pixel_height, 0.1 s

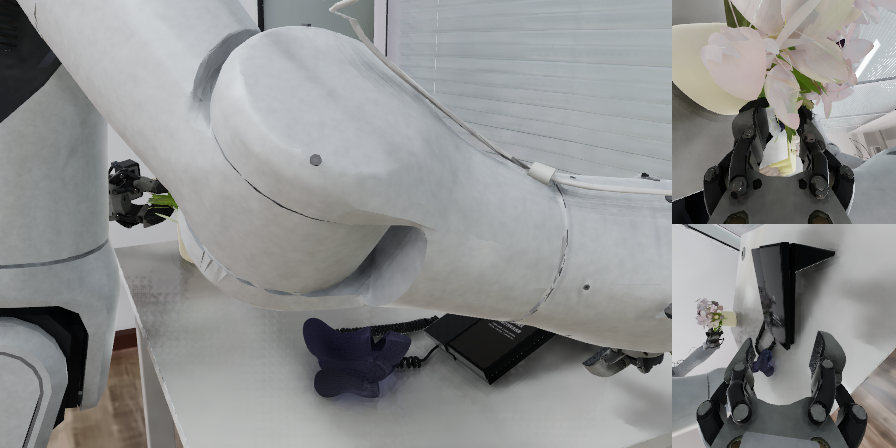R 247 278 587, -10 48 87, 53 77 -36, 73. L -280 269 1013, 100 4 -1, 4 -98 -18, 31. Camera 379, 0 29 96, 100 0 0

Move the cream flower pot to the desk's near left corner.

R582318101500500500502 L165201109500499500486
